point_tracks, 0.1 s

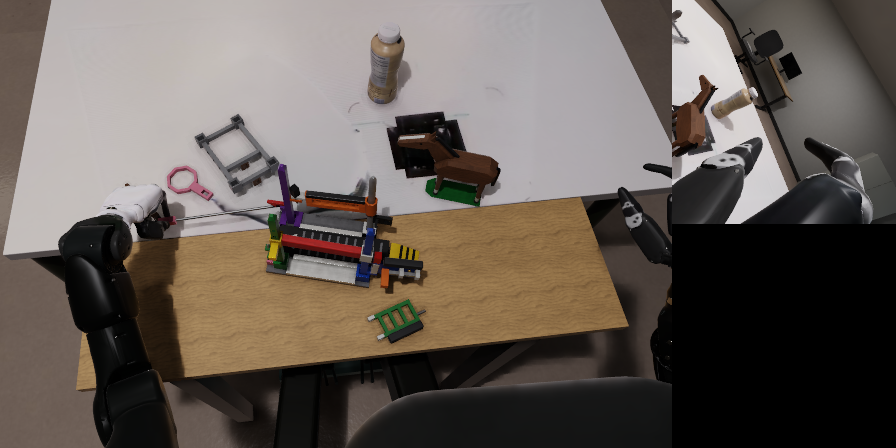R 381 -56 649, -59 -72 37, 37 -65 -67, 35, tips -1 89 172, -2 142 179, -14 100 120, -32 100 120, -50 102 118. L -301 -7 916, 25 37 90, -14 -90 41, 10, tips -1 105 161, -4 136 172, 7 102 116, 26 106 115, 44 111 111. Camera 872, 0 -45 -90
0: (717.8, 249.7, 0.604)
1: (620.2, 194.7, 0.667)
2: (652.9, 164.4, 0.631)
3: (-0.001, 0.089, 0.172)
4: (-0.002, 0.142, 0.179)
5: (-0.014, 0.100, 0.120)
6: (-0.032, 0.100, 0.120)
7: (-0.050, 0.102, 0.118)
10: (126.8, 191.8, 0.808)
11: (168.0, 212.7, 0.922)
12: (168.0, 227.9, 0.910)
13: (-0.001, 0.105, 0.161)
14: (-0.004, 0.136, 0.172)
15: (0.007, 0.102, 0.116)
16: (0.026, 0.106, 0.115)
17: (0.044, 0.111, 0.111)

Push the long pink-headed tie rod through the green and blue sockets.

0: (717.9, 249.7, 0.604)
1: (618.9, 195.9, 0.669)
2: (654.4, 163.0, 0.629)
6: (-0.032, 0.100, 0.119)
10: (108.5, 194.8, 0.807)
11: (150.1, 221.0, 0.918)
12: (148.4, 231.1, 0.909)
